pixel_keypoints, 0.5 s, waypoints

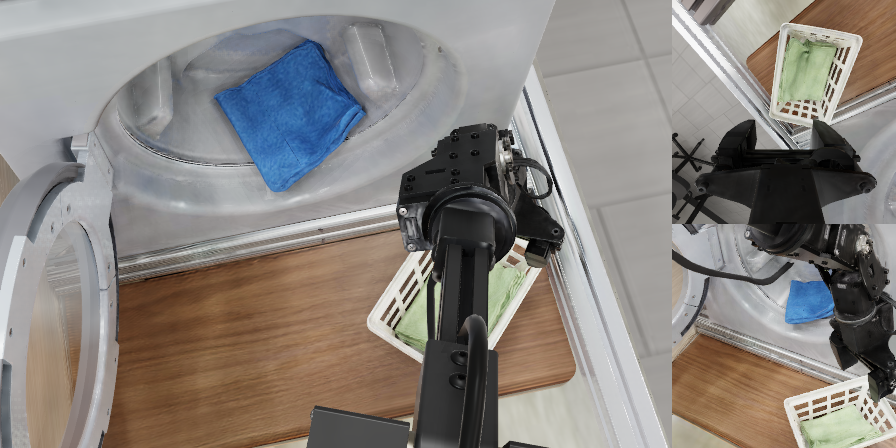R 120 8 687, 26 27 93, -89 -30 34, 50. Camera 811, 0 -38 -92

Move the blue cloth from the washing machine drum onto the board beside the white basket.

R577492528604505555536414514
